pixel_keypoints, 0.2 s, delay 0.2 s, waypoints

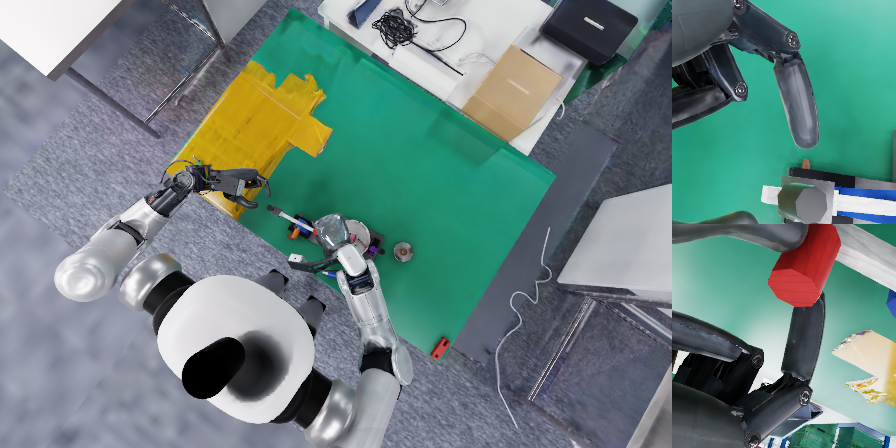R -58 24 968, -20 -13 97, -27 -95 -18, 18, tips 69 131 57, 54 126 141, 33 96 74, 11 104 76, -12 113 68. L -221 -74 935, 59 72 37, -78 62 4, 37, tips 50 -125 94, 3 -137 149, -10 -96 73, -31 -98 75, -50 -97 68. Camera 1117, 1 -13 -99

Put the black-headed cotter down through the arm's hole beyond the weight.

R488522500483518499480505501t501500501i500500500 L397421486419478493435457489t500500499i500501500m500500500
